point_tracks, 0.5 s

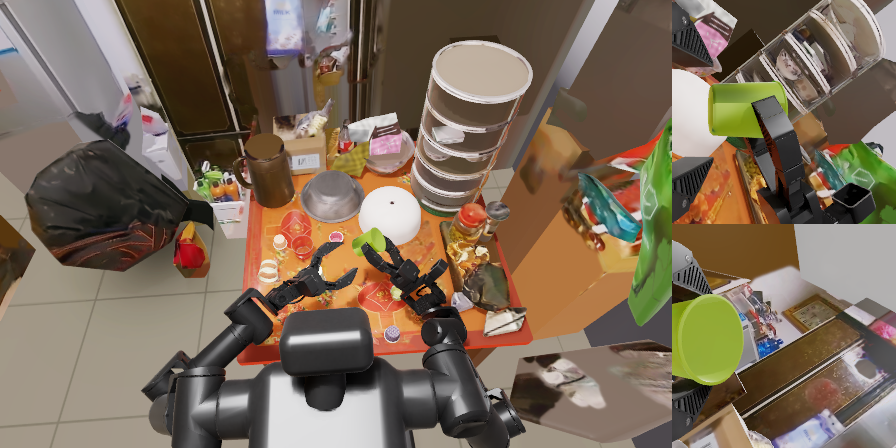R 99 48 1172, -72 -69 8, 45 -37 81, 72. L 39 95 1177, 76 -49 42, 49 86 11, 83. Camera 1224, -2 -57 -82
0: (398.5, 268.5, 1.162)
1: (363.1, 246.6, 1.135)
2: (374.9, 234.1, 1.210)
10: (317.5, 277.5, 1.126)
11: (357.2, 270.2, 1.183)
12: (340.5, 240.9, 1.172)

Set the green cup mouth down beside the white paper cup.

0: (398.5, 268.4, 1.163)
1: (363.1, 246.4, 1.136)
2: (374.8, 234.2, 1.209)
10: (329.1, 268.6, 1.144)
11: (367.1, 260.7, 1.200)
12: (351.8, 233.8, 1.189)
